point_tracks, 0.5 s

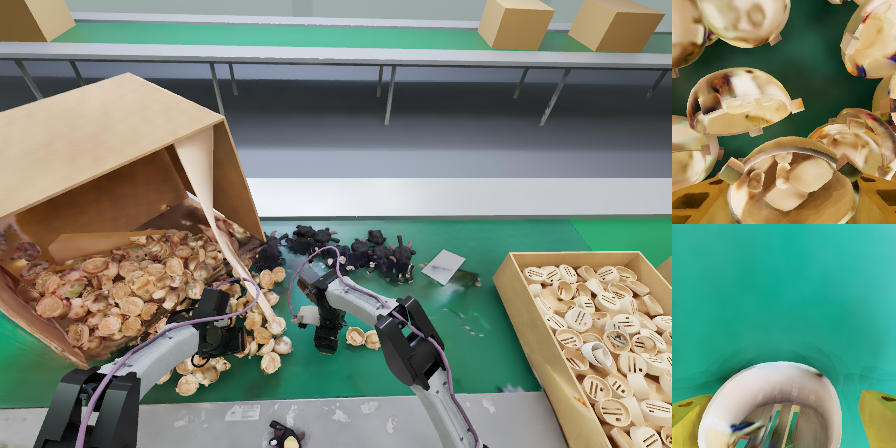R -12 317 924, 3 71 70, 21 -69 69, 74. L -284 322 853, 2 45 89, 98 -19 8, 50. Camera 907, 3 -70 -72
0: (330.0, 312.8, 0.839)
1: (328.1, 350.3, 0.891)
2: (335.3, 319.7, 0.956)
10: (212.8, 339.2, 0.746)
11: (242.1, 342.4, 0.856)
12: (215.7, 348.3, 0.850)

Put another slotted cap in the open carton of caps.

0: (330.0, 312.8, 0.839)
1: (329.7, 343.1, 0.905)
2: (333.7, 326.0, 0.942)
10: (213.4, 342.5, 0.750)
11: (245.6, 344.4, 0.861)
12: (213.0, 351.7, 0.854)
